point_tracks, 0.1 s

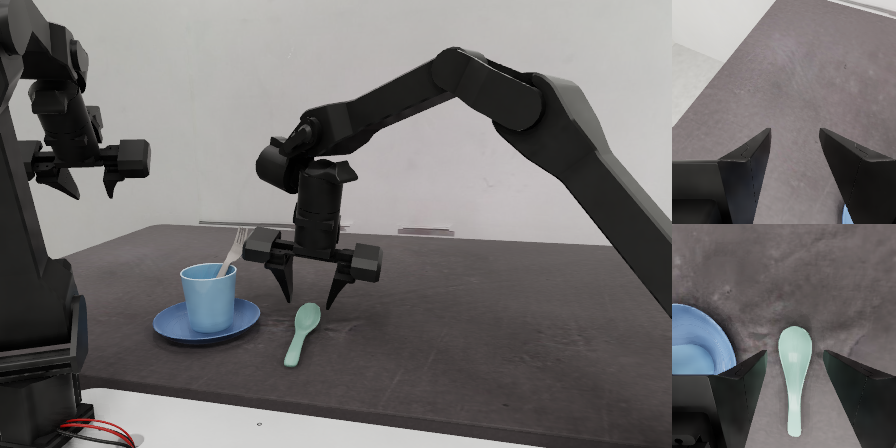R -38 107 667, -11 91 41, 98 16 -9, 52. L -379 -49 725, -15 61 78, 97 -5 23, 44. Camera 289, 0 -98 -21
0: (317.0, 222.6, 0.618)
1: (284.8, 294.0, 0.670)
2: (334.0, 302.8, 0.664)
10: (70.6, 134.1, 0.632)
11: (115.4, 191.9, 0.733)
12: (70.6, 193.4, 0.718)

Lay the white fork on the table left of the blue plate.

0: (317.2, 219.9, 0.617)
1: (284.9, 291.5, 0.669)
2: (333.9, 300.4, 0.663)
10: (70.6, 134.2, 0.632)
11: (115.5, 192.0, 0.733)
12: (70.6, 193.4, 0.718)
